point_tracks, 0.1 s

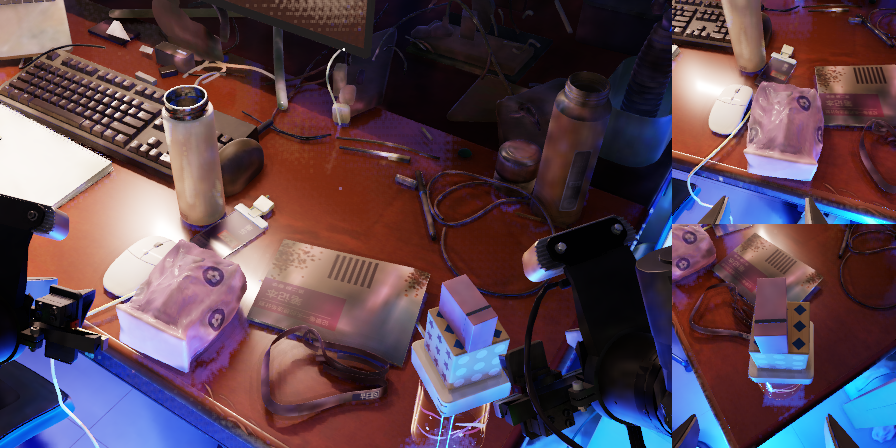R 160 98 577, -32 -1 95, 92 -26 31, 61. L -239 61 670, 28 -19 94, 94 23 -24, 37. Camera 719, 0 -74 -68
0: (657.9, 385.2, 0.464)
1: (499.4, 369.0, 0.565)
2: (587.1, 336.0, 0.590)
10: (-33.4, 337.9, 0.557)
11: (95.1, 301.1, 0.663)
12: (39.6, 285.1, 0.677)

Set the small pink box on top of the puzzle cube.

done
